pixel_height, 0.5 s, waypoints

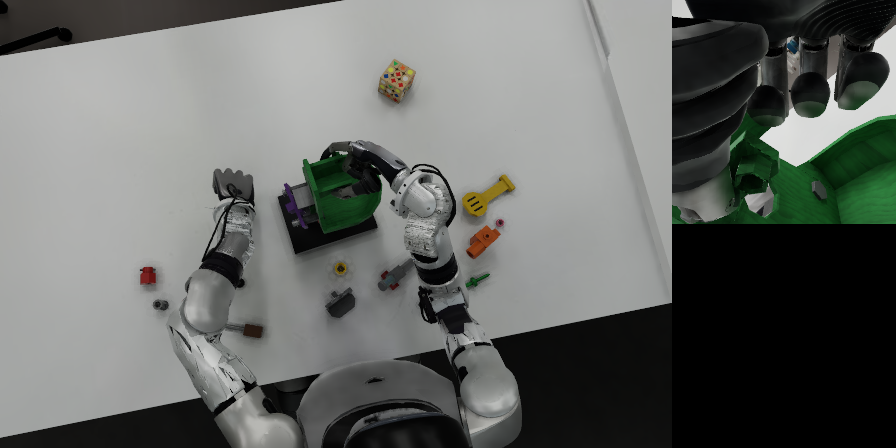R -5 647 235, -81 54 -23, 28 1 -96, 49, tips -11 -70 135, -12 -132 134, 2 -77 89, 16 -82 84, 33 -86 75. L -198 832 259, -26 97 -1, 0 1 100, 21, tips -4 79 133, -6 113 132, 3 80 84, 18 83 80, 32 84 73. Camera 864, 0 97 24, 100 0 0

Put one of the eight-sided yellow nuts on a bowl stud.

R333178217500499499486t500502500i500501500r500500500 L236194058500499500487t500500500
